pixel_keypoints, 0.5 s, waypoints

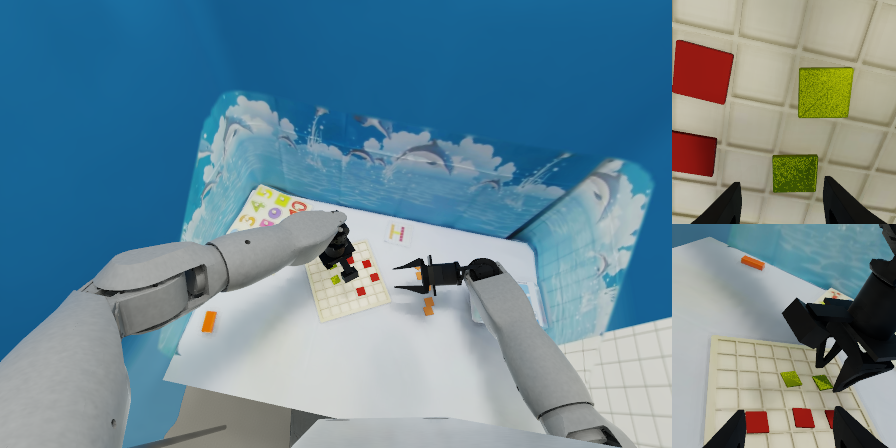R 165 143 803, -98 11 19, -7 -98 19, 44. L -3 118 943, 1 52 85, -88 41 -24, 41. Base. Head 0 60. Camera 913, -1 -50 -87

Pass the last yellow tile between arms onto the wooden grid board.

R608575500563600499560560501 L511501464500538468520524470
